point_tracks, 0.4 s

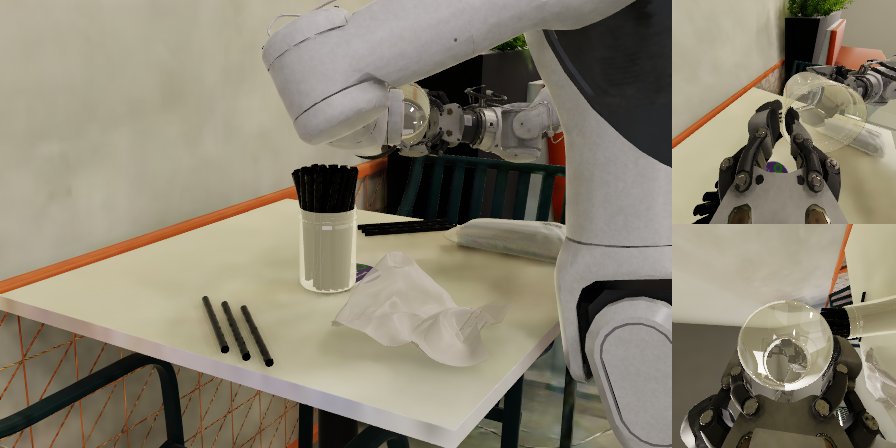R 115 -185 1422, -95 -6 -30, -4 100 -8, 104. L 65 -195 1348, 9 -19 98, 100 3 -9, 4. Camera 447, 0 -96 -26
0: (461.4, 126.5, 1.457)
1: (401.4, 85.9, 1.426)
2: (399.3, 154.6, 1.417)
10: (371.0, 112.5, 1.231)
11: (381.4, 108.5, 1.347)
12: (367.4, 108.3, 1.349)

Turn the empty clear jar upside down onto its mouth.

0: (461.3, 126.6, 1.458)
1: (400.9, 95.6, 1.426)
2: (399.4, 145.2, 1.419)
10: (371.0, 112.1, 1.231)
11: (389.1, 108.2, 1.346)
12: (359.7, 107.8, 1.350)
